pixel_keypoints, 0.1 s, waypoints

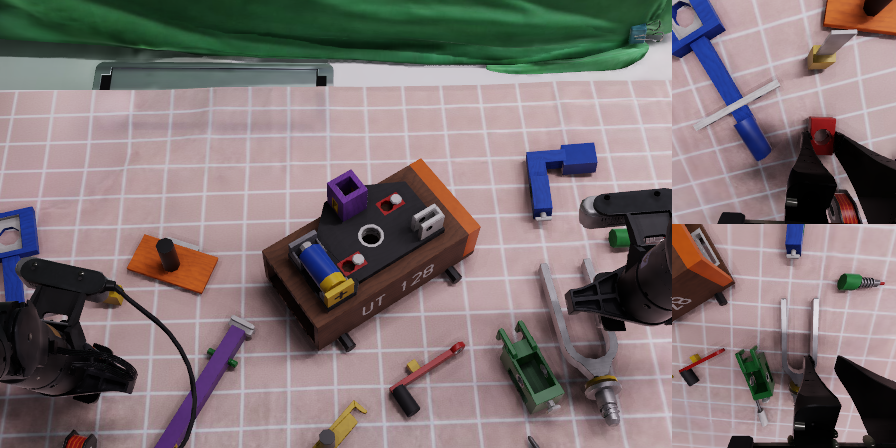R 282 86 869, -3 32 95, 99 -9 6, 34. L -254 149 888, 7 26 96, 97 22 -13, 28. Camera 861, 0 -49 -87

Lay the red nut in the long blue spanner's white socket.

R828582500757632500806625500 L195674473252701479233693475
